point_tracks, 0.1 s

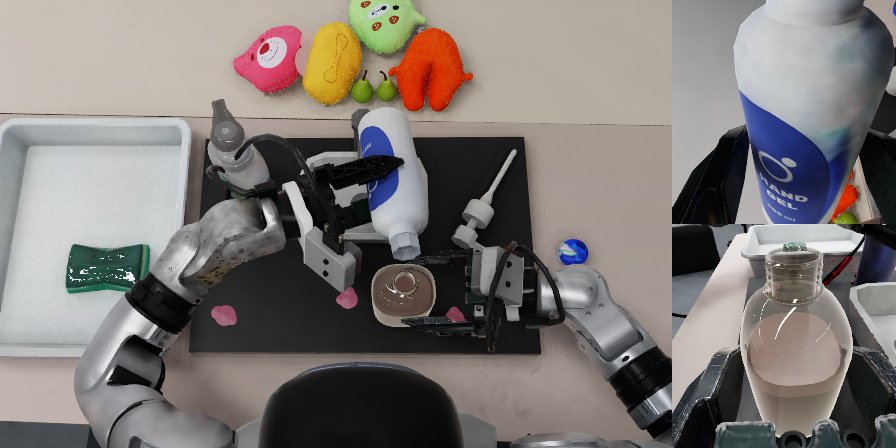R 82 75 788, -96 5 27, 5 -94 34, 55. L 58 -42 749, 94 -29 16, 4 58 82, 55. Camera 849, -4 -33 -94
0: (527.3, 290.6, 0.756)
1: (411.6, 327.8, 0.776)
2: (412.4, 260.1, 0.801)
10: (280.4, 217.4, 0.729)
11: (391.9, 204.9, 0.779)
12: (393.6, 159.5, 0.718)

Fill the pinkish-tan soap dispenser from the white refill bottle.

0: (527.5, 290.9, 0.755)
1: (411.7, 320.3, 0.777)
2: (412.4, 266.9, 0.797)
10: (284.0, 218.3, 0.726)
11: (397.1, 201.6, 0.767)
12: (398.2, 166.6, 0.719)
